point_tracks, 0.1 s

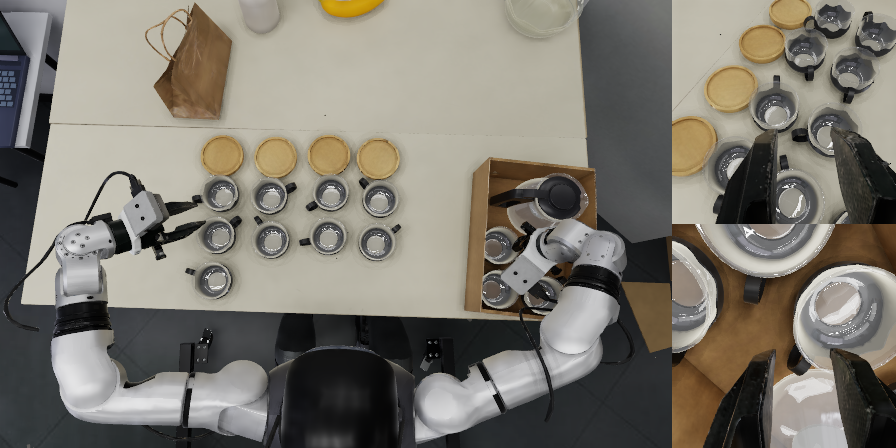R 354 56 806, 1 19 98, -74 -66 14, 25. L -233 -14 701, 74 -28 61, 47 87 -17, 26. Camera 896, -1 -18 -98
0: (554.4, 244.1, 0.688)
1: (532.8, 261.5, 0.803)
2: (513.6, 245.5, 0.809)
10: (117.8, 237.1, 0.628)
11: (200.4, 227.5, 0.697)
12: (188.9, 203.3, 0.705)

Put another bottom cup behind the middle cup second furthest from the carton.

0: (555.6, 244.3, 0.690)
1: (534.4, 261.6, 0.805)
2: (514.8, 245.1, 0.811)
10: (117.8, 237.2, 0.628)
11: (200.6, 227.8, 0.697)
12: (188.9, 203.2, 0.705)
